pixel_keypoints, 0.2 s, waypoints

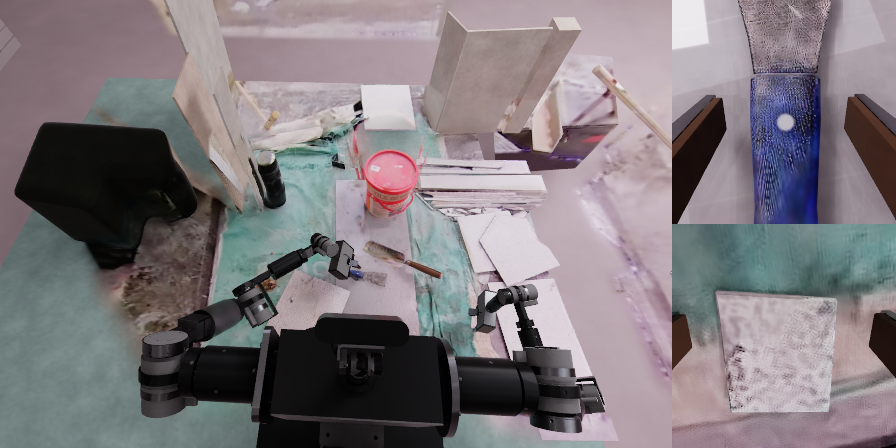R 576 397 1469, 1 51 86, 24 -84 49, 74. L 92 215 1573, 56 52 64, -22 84 -49, 50. Camera 1496, -1 -51 -86

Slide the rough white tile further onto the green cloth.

R648632505637661505638628505 L506554500519581502522564498
